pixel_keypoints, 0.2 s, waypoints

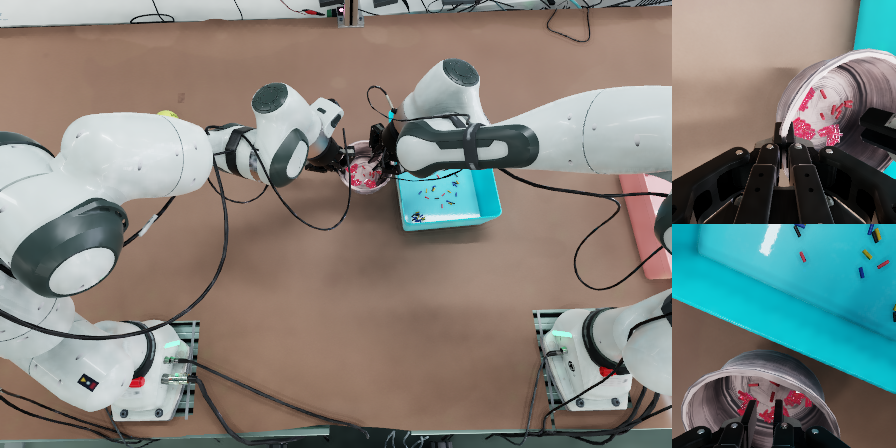R 97 -149 1031, -32 31 89, 45 88 -14, 19. L 12 -135 1043, 37 24 90, 93 -19 -32, 6. Camera 1069, -2 -30 -96

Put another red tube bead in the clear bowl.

R576354463550384468556401468 L486391500508419501501421499
